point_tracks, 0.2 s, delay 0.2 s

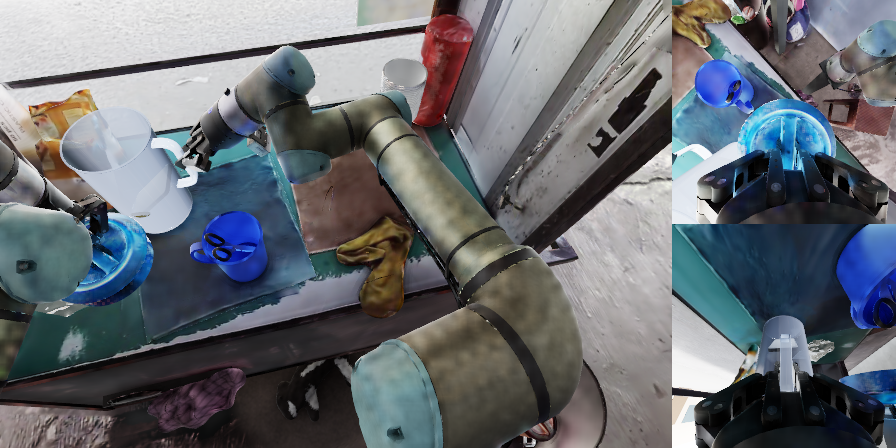R -301 -129 718, -77 33 55, 4 88 -48, 21. L -387 48 583, -1 48 88, -54 73 -41, 21. Camera 1607, 0 -48 -88
0: (219.7, 129.7, 0.652)
1: (185.2, 150.3, 0.728)
2: (181.7, 166.9, 0.708)
10: (42.0, 216.5, 0.478)
11: (84.1, 263.9, 0.575)
12: (104.8, 244.4, 0.591)

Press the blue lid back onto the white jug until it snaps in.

0: (219.7, 129.8, 0.652)
1: (184.3, 154.5, 0.722)
2: (182.7, 162.5, 0.713)
10: (-2.5, 129.3, 0.417)
11: (59.1, 193.5, 0.518)
12: (71.1, 183.7, 0.527)
